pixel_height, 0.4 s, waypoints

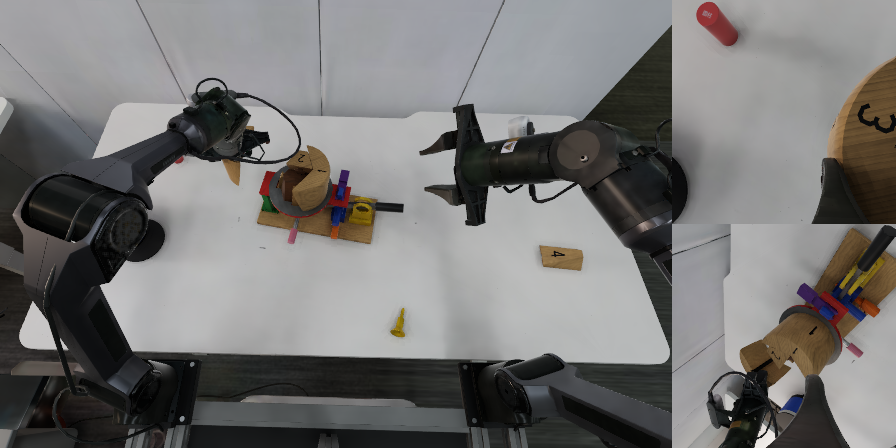R 161 439 312, -48 76 45, 18 58 -79, 50. L -224 599 466, -27 89 37, 93 15 33, 37. Camera 765, 2 90 44, 100 -2 0

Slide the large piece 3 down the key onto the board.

R433170326500500500501 L263157246510504498463
